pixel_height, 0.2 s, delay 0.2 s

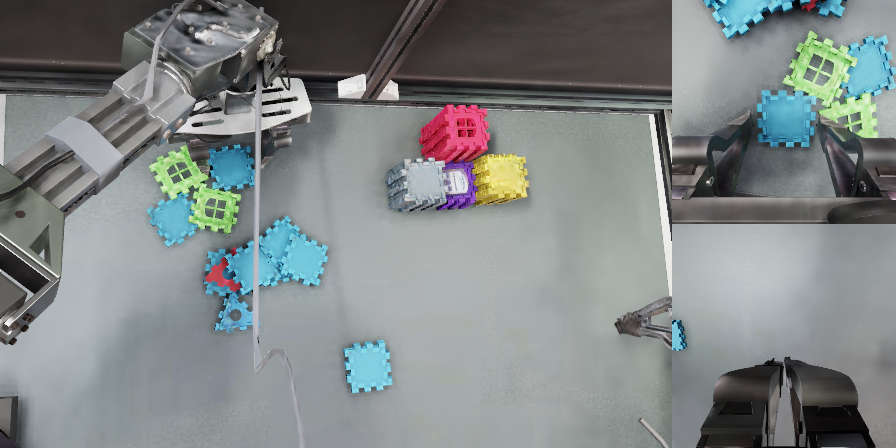R 448 608 10, -43 90 6, 90 43 7, 0. L 22 690 202, -1 97 -24, -97 -7 -25, 54. Camera 713, 20 96 17, 98 -20 0

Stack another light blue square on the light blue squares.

R626325105 L231157017499499501501
